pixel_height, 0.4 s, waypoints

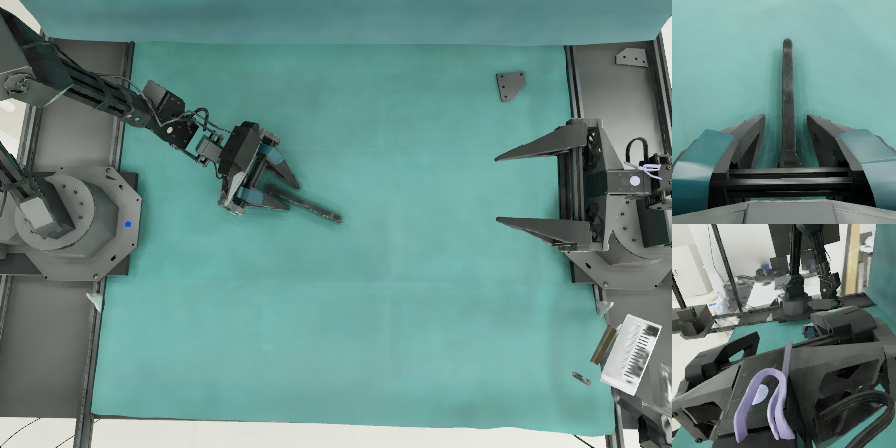R 206 499 150, -100 2 0, -1 -15 99, 65. L -85 771 219, 77 52 -37, -41 -3 -91, 39. Camera 784, 0 98 21, 100 0 0

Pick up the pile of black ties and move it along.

R507187282493500500500 L288194018501501499461
